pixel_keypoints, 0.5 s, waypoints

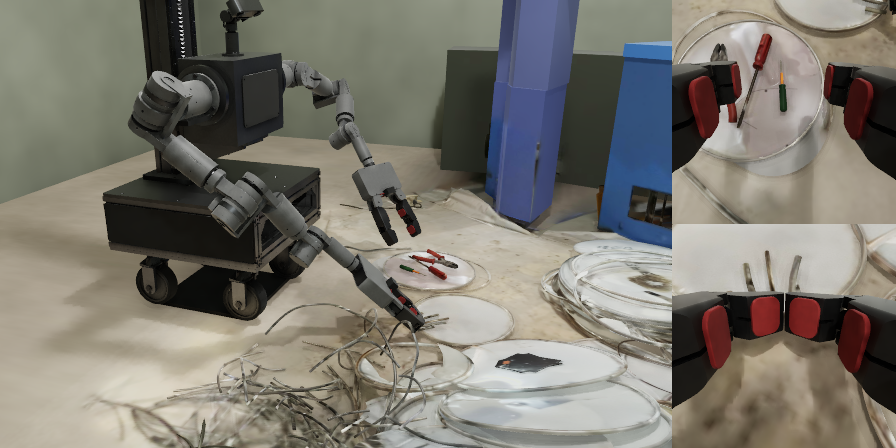R 265 310 1878, 71 63 32, 11 35 -93, 1. L 249 45 2227, 42 90 -16, -76 25 -60, 106. Camera 952, 0 -94 -34

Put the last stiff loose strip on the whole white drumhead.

R555602497581635496582638500 L552475498554525497579512497
